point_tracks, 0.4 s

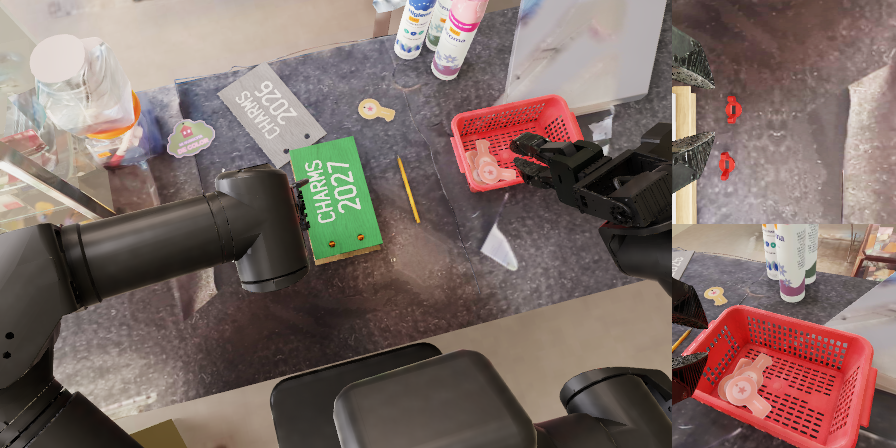R 301 -116 846, -35 -32 88, 42 79 45, 23. L -85 45 873, 1 26 97, -24 -94 25, 41. Camera 931, 0 -26 -97
0: (568.7, 171.1, 0.740)
1: (511.4, 143.7, 0.836)
2: (518.3, 165.6, 0.856)
10: (278.5, 233.7, 0.758)
11: (283.2, 233.6, 0.881)
12: (290.8, 267.2, 0.866)

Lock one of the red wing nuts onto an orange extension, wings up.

0: (568.5, 171.2, 0.740)
1: (511.3, 143.6, 0.836)
2: (518.2, 165.8, 0.856)
10: (277.8, 234.9, 0.766)
11: (281.7, 234.6, 0.890)
12: (289.1, 268.5, 0.874)
